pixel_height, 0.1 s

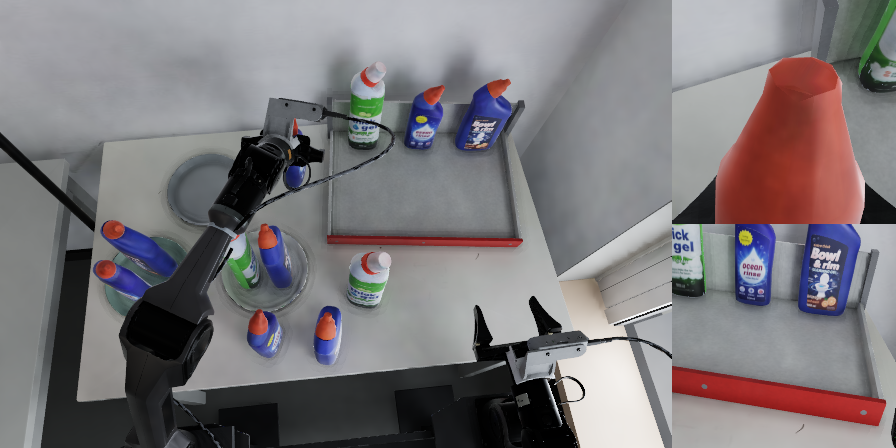R 291 806 180, -13 21 97, 99 -4 14, 94. L -85 764 487, 12 73 67, 98 1 -19, 39. Camera 974, 0 92 39, 100 0 0

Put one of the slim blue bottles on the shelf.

R506310168 L316144215500513498477
